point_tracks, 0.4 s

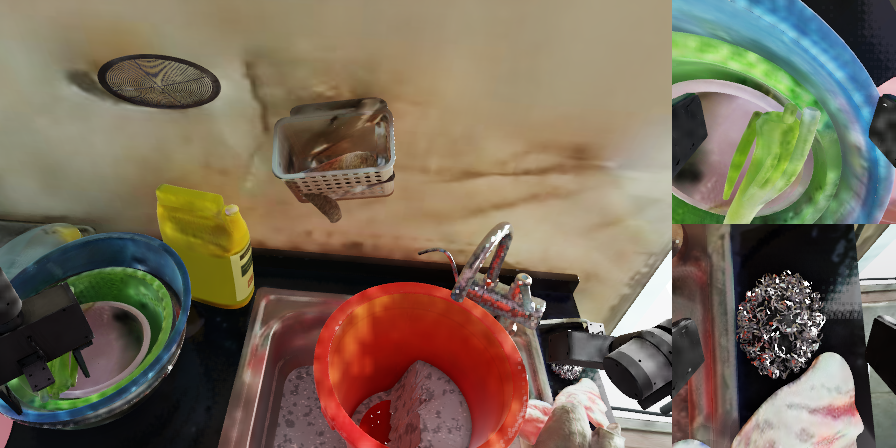R 439 246 912, 3 33 94, 99 12 -7, 86. L -417 235 729, -6 73 69, -77 40 -49, 86. Camera 1014, 4 -73 -68
0: (608.6, 353.5, 0.798)
1: (547.0, 354.8, 0.915)
2: (606.5, 362.9, 0.908)
10: (19.0, 338.1, 0.647)
11: (10.6, 406.1, 0.703)
12: (87.1, 365.3, 0.755)

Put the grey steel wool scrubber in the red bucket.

0: (597.0, 355.3, 0.831)
1: (539.6, 356.0, 0.948)
2: (596.5, 364.6, 0.940)
